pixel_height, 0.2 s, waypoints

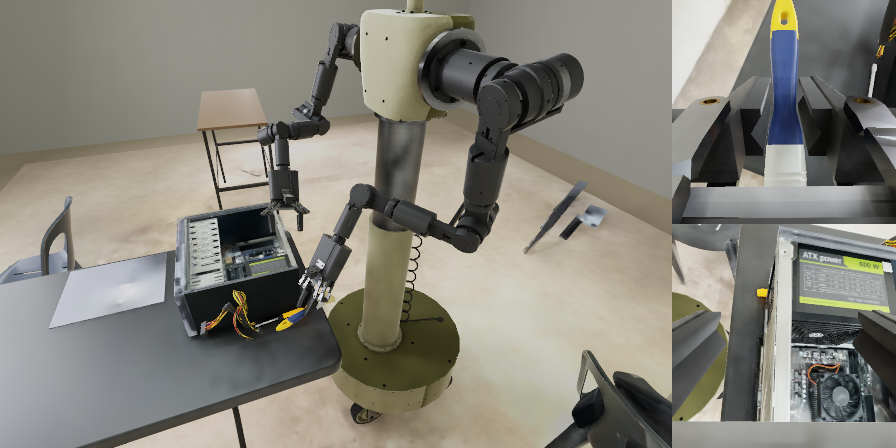R -158 657 911, 7 77 -63, -92 -20 -34, 78. L -82 725 661, -43 82 -38, -65 1 76, 19. Base. Camera 876, 0 56 83, 100 0 0

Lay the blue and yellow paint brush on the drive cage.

R287232219500500500500 L306303163500500500481 B500500500
